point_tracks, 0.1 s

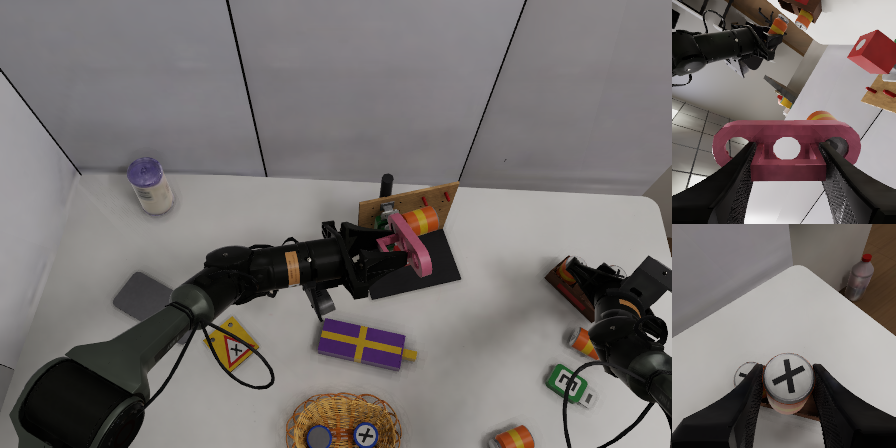R 453 89 877, 41 -30 86, 78 60 -16, 38. L 77 36 756, 96 -14 23, -27 -50 82, 48. Camera 942, -1 -46 -89
0: (616.9, 311.1, 0.774)
1: (598.7, 267.6, 0.881)
2: (629.1, 289.5, 0.872)
10: (307.8, 263.0, 0.728)
11: (382.8, 236.9, 0.783)
12: (399.9, 263.0, 0.728)

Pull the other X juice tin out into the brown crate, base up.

0: (608.3, 317.6, 0.796)
1: (608.7, 281.2, 0.896)
2: (620.2, 287.9, 0.890)
10: (307.8, 263.0, 0.728)
11: (388.2, 245.1, 0.765)
12: (394.1, 254.2, 0.746)
